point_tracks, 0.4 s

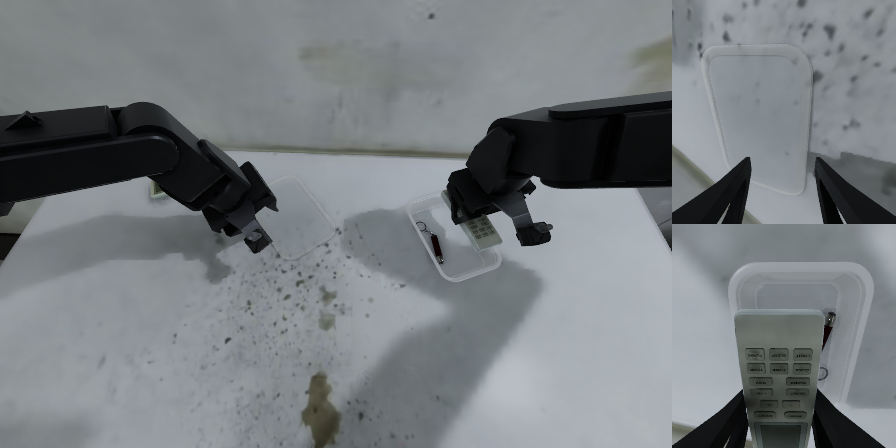R 222 -16 499, 0 50 86, -95 28 -16, 43. L -130 -15 524, 29 31 91, -78 62 4, 48. Base. Camera 500, 1 -50 -86
0: (503.4, 166.2, 0.395)
1: (485.1, 209.2, 0.504)
2: (452.0, 219.5, 0.494)
10: (217.9, 186.7, 0.415)
11: (247.0, 227.6, 0.525)
12: (277.1, 203.4, 0.523)
base: (0.000, 0.000, 0.000)

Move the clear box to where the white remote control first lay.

0: (503.3, 166.3, 0.395)
1: (473.9, 212.6, 0.501)
2: (463.4, 215.9, 0.498)
10: (216.0, 186.3, 0.416)
11: (244.9, 227.5, 0.526)
12: (275.6, 202.6, 0.524)
